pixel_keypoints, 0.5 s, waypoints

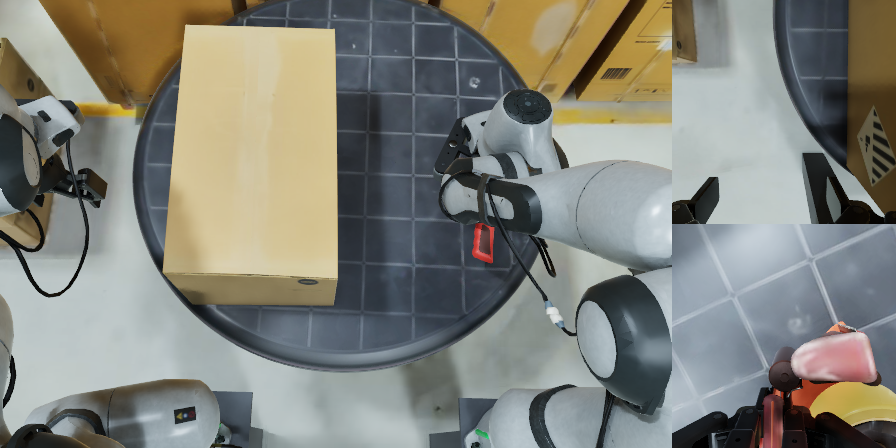R 272 -48 1187, -1 34 94, 45 -84 31, 16. L -434 -35 977, -1 35 94, 100 3 0, 89. Camera 1179, 1 -35 -94

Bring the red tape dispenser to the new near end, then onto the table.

R603392367590445382595432379 L203421500271470500203467500
